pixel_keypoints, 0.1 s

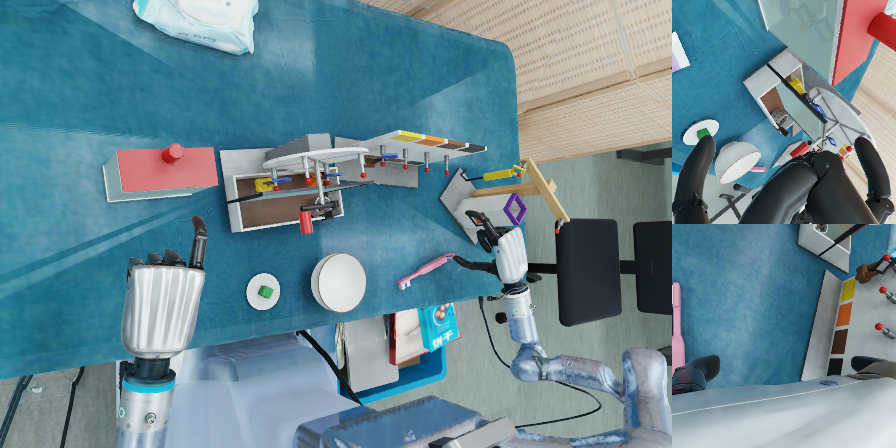R 272 28 974, -92 -27 29, 8 -84 -53, 105, tips -15 69 138, -23 160 143, -25 80 84, -39 82 69, -57 80 61. L -200 43 607, 20 -40 89, 37 -81 -45, 102, tips 37 68 137, 53 157 143, 46 80 85, 53 84 62, 67 80 48. Camera 797, 55 -5 -83

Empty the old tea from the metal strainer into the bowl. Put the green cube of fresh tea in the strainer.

R682545494619552497631484498i500499500 L299624511363499517345599505t500502499i501497500
